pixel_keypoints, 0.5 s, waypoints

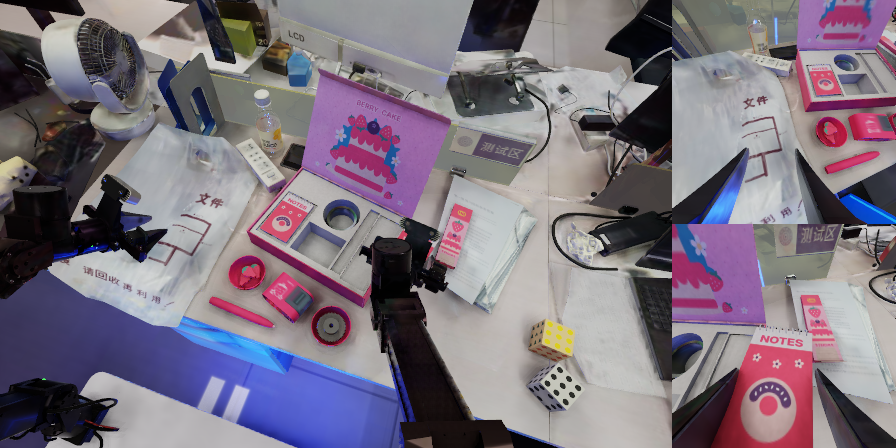R 154 58 722, 38 -34 86, 89 40 -23, 78. L -363 3 687, 47 -18 86, 79 52 -33, 47. Camera 756, 0 -52 -85

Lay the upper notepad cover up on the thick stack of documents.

R621570515605518509642541518 L253522500330517499307488501
